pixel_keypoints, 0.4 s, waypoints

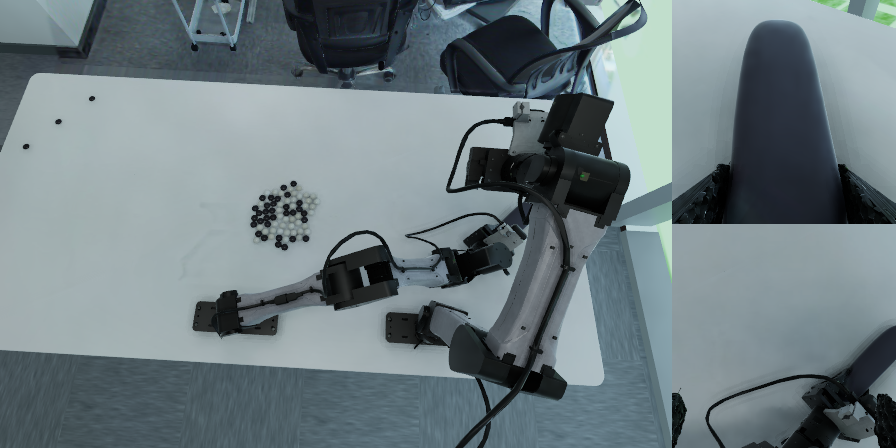R 289 -99 623, 5 -21 98, 100 9 -4, 94. L 429 30 901, 72 -41 56, 61 76 -23, 52. Camera 886, 1 -31 -95

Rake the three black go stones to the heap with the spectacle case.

L639546463669519466660505457
